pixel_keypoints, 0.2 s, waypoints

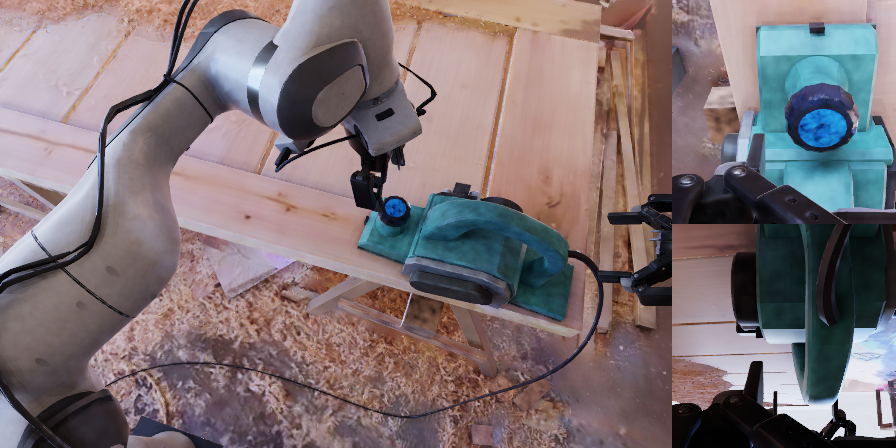R 358 31 612, -71 2 71, -39 82 -42, 88. L 81 -57 704, 24 53 81, 40 -82 42, 88. Camera 1557, 0 -45 -89

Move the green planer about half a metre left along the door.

R842537548743489540729585543 L543393543566427536544508539
